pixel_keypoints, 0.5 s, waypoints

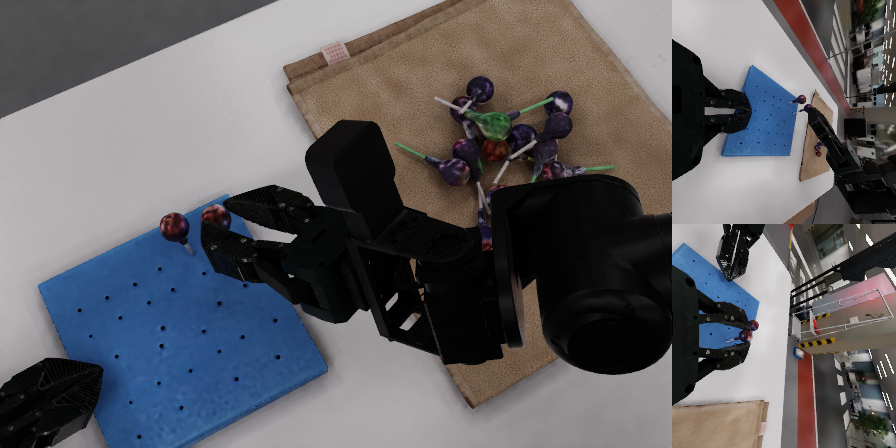R -99 -4 727, -73 -22 65, 62 -61 49, 26. L -213 134 727, 52 -29 80, 73 63 -25, 0. Camera 745, 0 -41 -91

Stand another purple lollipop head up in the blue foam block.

R482541504376504513392484495 L144849514264762515249740515
